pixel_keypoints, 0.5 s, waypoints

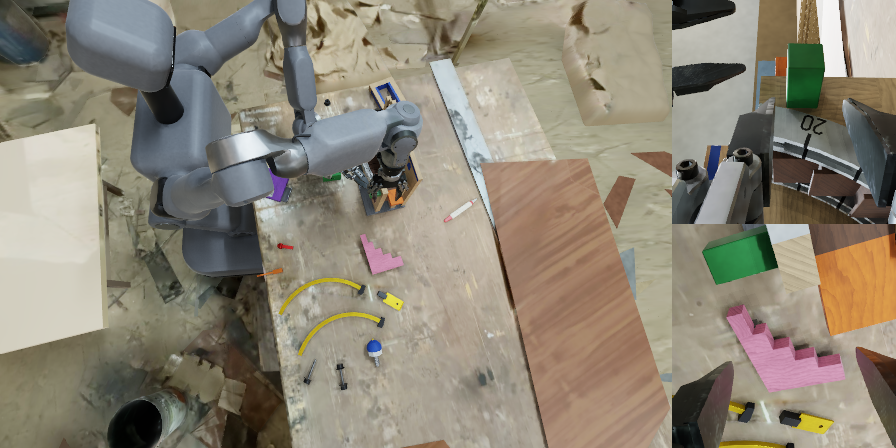R 153 -75 916, 4 48 88, 100 -9 1, 64. L 101 -132 988, 69 70 -19, -1 27 96, 35. Camera 1088, 1 -26 -96

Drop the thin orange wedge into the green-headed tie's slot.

R509490516493505526518525510 L505405498529445498531435498
